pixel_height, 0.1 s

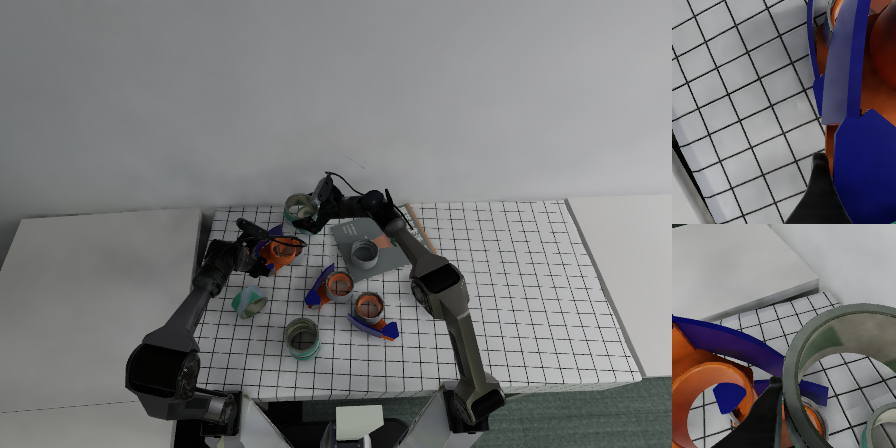R -90 870 580, -86 45 25, 32 9 94, 91. L -224 902 439, 2 92 39, 88 17 -45, 43. Camera 1066, 0 85 52, 100 0 0

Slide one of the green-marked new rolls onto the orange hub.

R295226228515472518459 L252261164500500500457
